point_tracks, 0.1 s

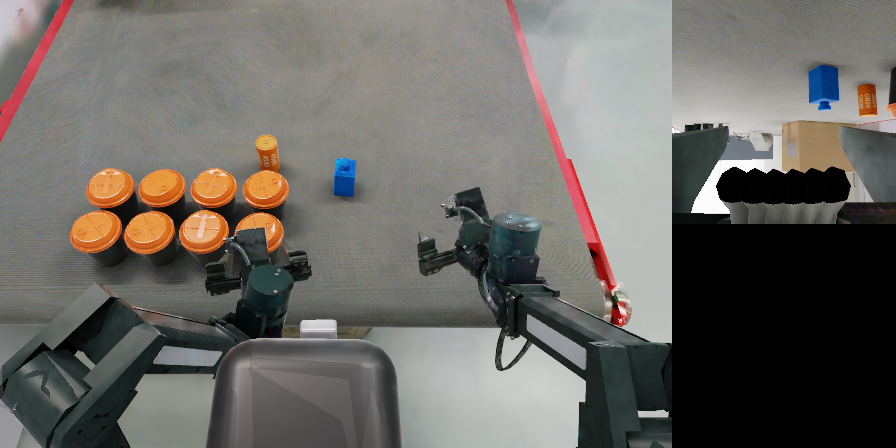R 190 12 818, -31 -40 87, -94 28 -20, 87. L -136 44 815, -16 -58 80, -99 13 -11, 87. Camera 842, 2 -55 -84
0: (484.6, 262.9, 0.714)
1: (471.5, 222.2, 0.829)
2: (417.3, 239.5, 0.807)
10: (260.3, 298.1, 0.719)
11: (226.9, 253.4, 0.809)
12: (288.3, 245.3, 0.821)

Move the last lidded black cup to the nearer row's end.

0: (484.6, 262.9, 0.714)
1: (471.8, 222.3, 0.829)
2: (417.1, 239.7, 0.807)
10: (260.1, 299.2, 0.717)
11: (226.3, 254.6, 0.807)
12: (288.3, 246.5, 0.819)
